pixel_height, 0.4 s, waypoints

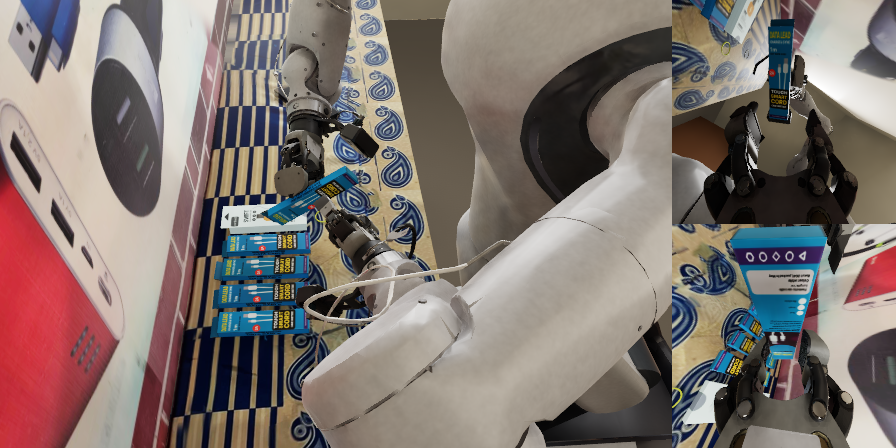R -59 638 603, -5 28 -96, -50 -83 -22, 41. L 0 596 529, -40 25 88, -60 -80 -5, 61. Camera 797, 0 76 65, 100 0 0

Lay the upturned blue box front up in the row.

R305201167492507491493 L336215201500500500501
